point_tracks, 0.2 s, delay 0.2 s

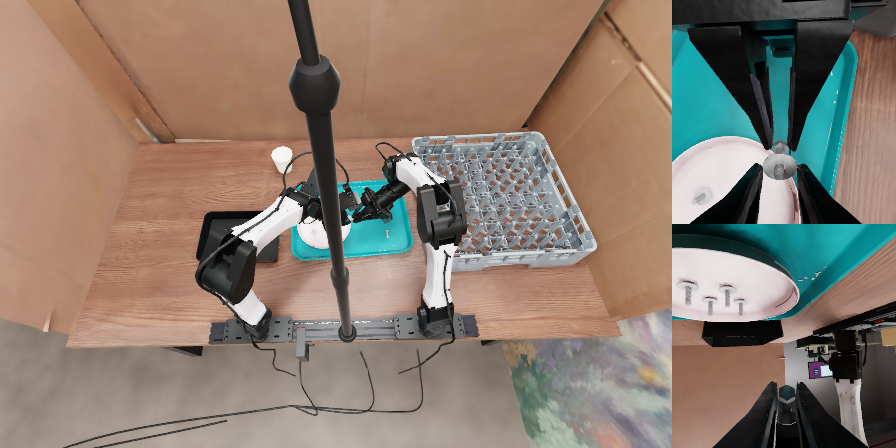R 62 -18 996, -76 56 33, 36 78 -51, 10. L 31 -16 976, 60 20 77, 34 81 -47, 20. Camera 989, -2 -49 -87
0: (386.9, 195.5, 0.957)
1: (353.9, 214.6, 1.004)
2: (357.7, 222.0, 0.988)
10: (321.0, 209.9, 0.884)
11: (348.3, 224.2, 0.967)
12: (343.6, 213.7, 0.986)

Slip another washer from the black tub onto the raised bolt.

0: (386.6, 195.5, 0.956)
1: (354.2, 215.7, 1.000)
2: (356.6, 220.6, 0.990)
10: (321.0, 209.8, 0.884)
11: (347.7, 222.7, 0.969)
12: (344.3, 215.1, 0.983)
